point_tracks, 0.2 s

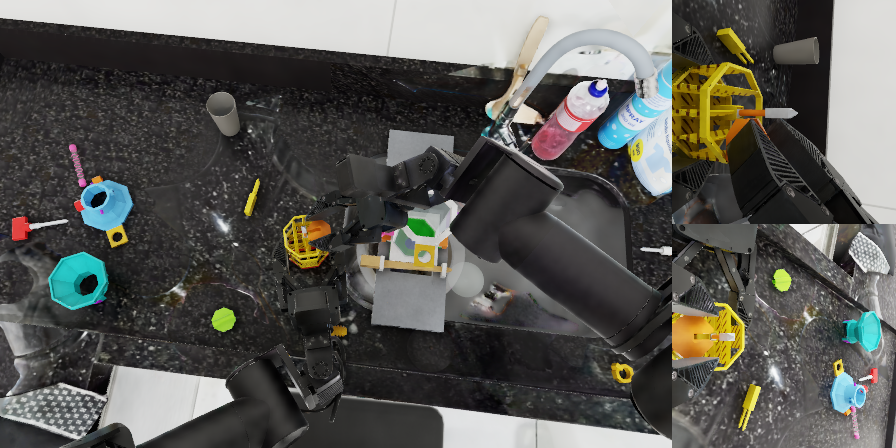R -31 10 809, -70 31 64, -14 -95 29, 37. L -52 24 876, -13 -82 56, 99 -13 4, 71. Camera 884, 0 -31 -95
0: (372.8, 205.6, 0.732)
1: (319.5, 247.0, 0.801)
2: (314.8, 213.4, 0.817)
10: (313.4, 299.5, 0.809)
11: (331.8, 234.0, 0.877)
12: (280.2, 240.9, 0.874)

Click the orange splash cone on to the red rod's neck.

0: (370.4, 205.7, 0.732)
1: (316.9, 242.9, 0.803)
2: (313.4, 217.5, 0.816)
10: (313.4, 299.5, 0.809)
11: (329.2, 234.3, 0.877)
12: (282.7, 240.6, 0.874)
